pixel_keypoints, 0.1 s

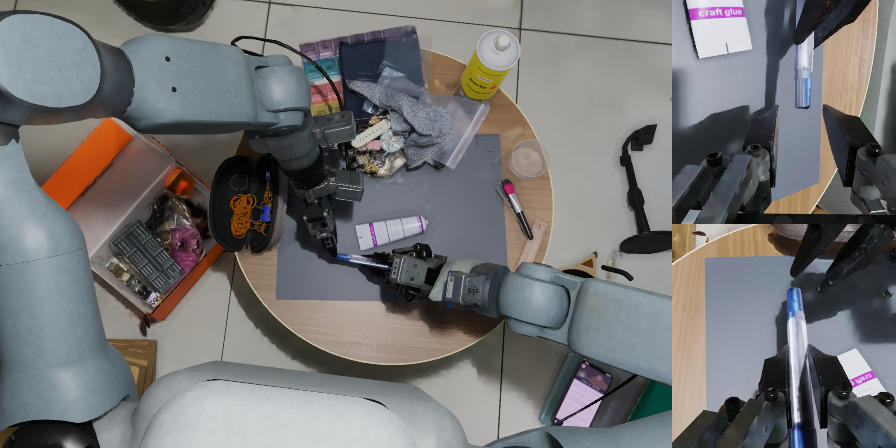R 50 62 1020, -74 -14 65, 18 -98 -1, 13. L -4 35 1007, 26 71 66, 0 68 -73, 29. Camera 1064, 0 -17 -99

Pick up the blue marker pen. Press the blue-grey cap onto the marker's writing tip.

R587578501527569503530551504 L475451488499547490499512493
